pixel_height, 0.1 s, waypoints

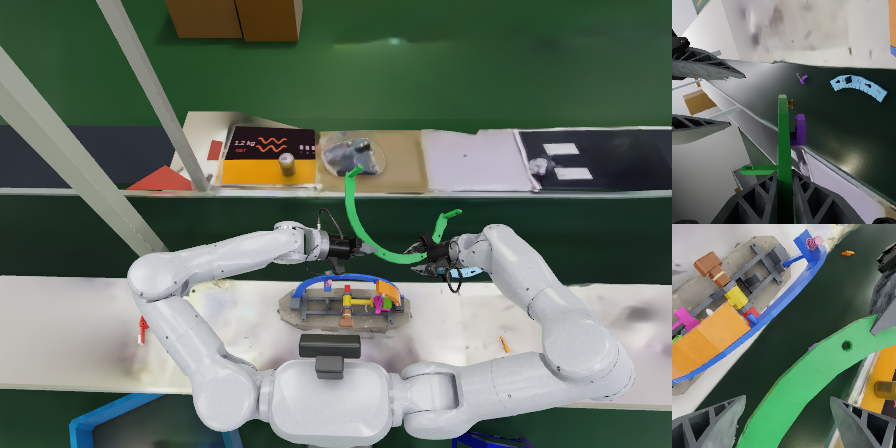R 180 969 488, -65 72 25, -48 -64 59, 44. L 84 966 525, 90 42 14, -44 86 25, 7. Camera 1317, -2 85 53, 100 2 0

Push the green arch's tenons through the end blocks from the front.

R408260353531467491501 L374248352500500500493
